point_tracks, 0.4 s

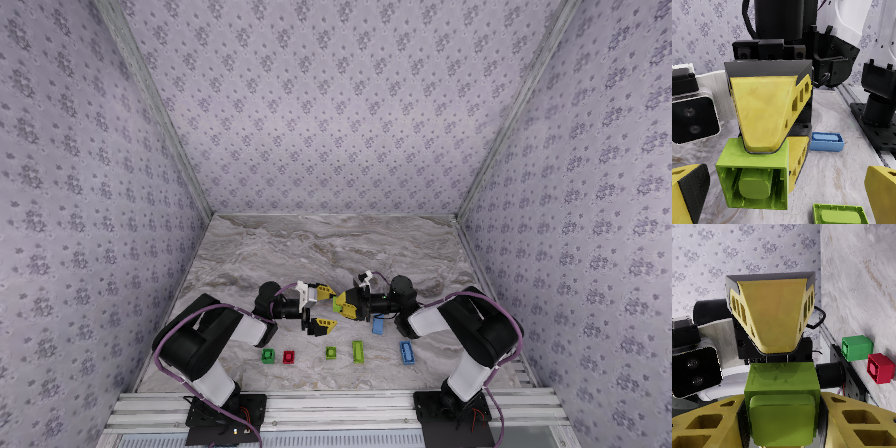R 8 238 768, -100 4 0, 3 74 67, 31. L -7 245 759, 100 2 7, 4 69 -73, 81. Camera 875, 3 -68 -73
0: (379.6, 303.5, 0.769)
1: (338.6, 300.4, 0.751)
2: (338.9, 309.7, 0.785)
10: (291.9, 308.9, 0.751)
11: (334.3, 325.6, 0.722)
12: (333.2, 293.4, 0.796)

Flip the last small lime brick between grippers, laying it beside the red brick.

0: (380.2, 302.3, 0.763)
1: (339.1, 300.2, 0.744)
2: (338.8, 306.8, 0.773)
10: (292.7, 305.7, 0.747)
11: (335.4, 322.4, 0.718)
12: (334.2, 289.2, 0.789)
